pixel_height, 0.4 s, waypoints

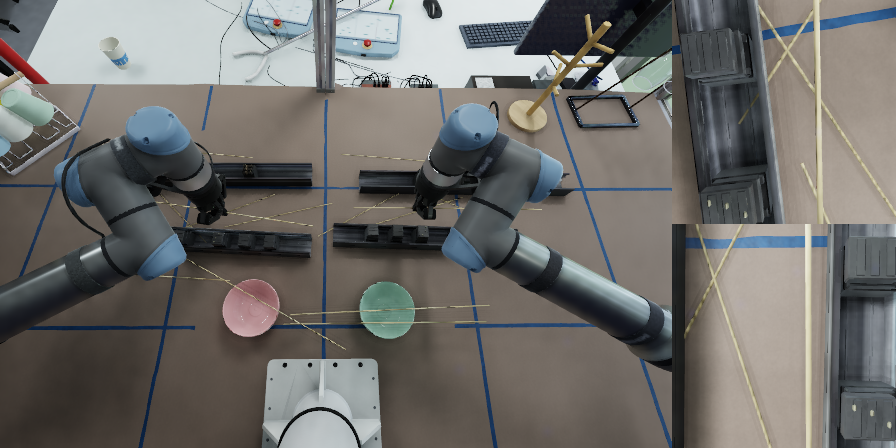R 222 687 316, 0 100 0, 0 0 -100, 2. L -268 687 300, -1 100 0, 15 0 99, 3. Camera 808, 2 93 37, 100 -2 0

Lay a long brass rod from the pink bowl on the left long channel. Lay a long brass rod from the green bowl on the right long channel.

R445173124500502500498 L210161126500484499497
